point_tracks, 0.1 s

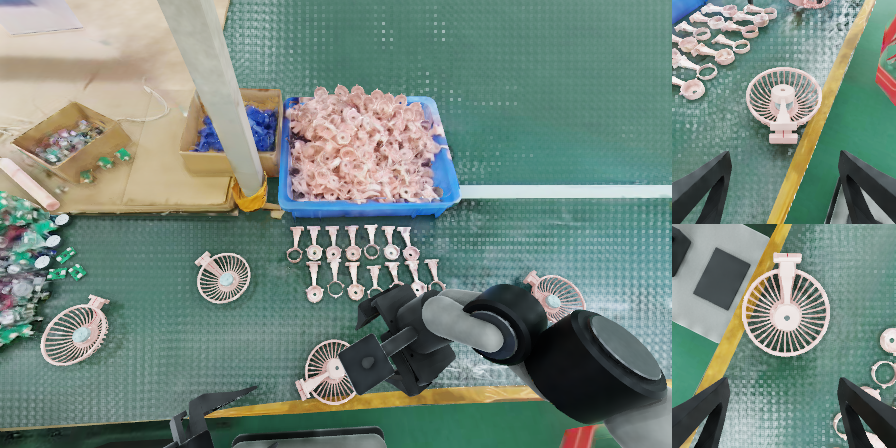R 56 175 399, -44 58 69, -48 -79 37, 69. L -103 257 376, 75 -15 65, 48 80 -37, 69. Camera 553, 5 -45 -89
0: (433.5, 319.0, 0.317)
1: (393.7, 381.3, 0.382)
2: (359.6, 320.2, 0.415)
10: (151.8, 488.0, 0.298)
11: (271.4, 456.5, 0.359)
12: (245.7, 385.8, 0.392)

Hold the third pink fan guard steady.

done
